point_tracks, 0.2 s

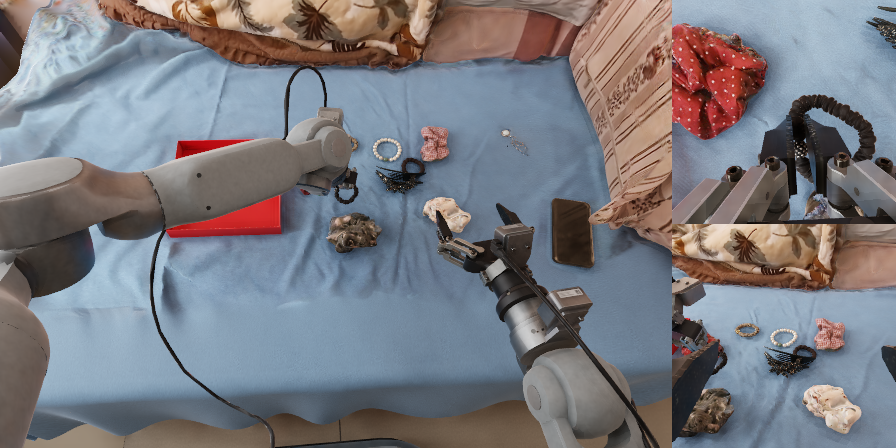R 209 -25 661, -18 -71 68, 98 -14 12, 100. L 4 -83 905, 10 11 99, 98 17 -11, 8. Camera 820, 4 -46 -89
0: (501.1, 266.7, 0.579)
1: (430.8, 213.0, 0.654)
2: (502.2, 203.2, 0.668)
10: (332.2, 173.1, 0.786)
11: (344.3, 186.9, 0.903)
12: (331.8, 184.9, 0.906)

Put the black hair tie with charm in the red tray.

10: (315.5, 164.1, 0.788)
11: (328.1, 179.1, 0.906)
12: (319.3, 177.2, 0.908)
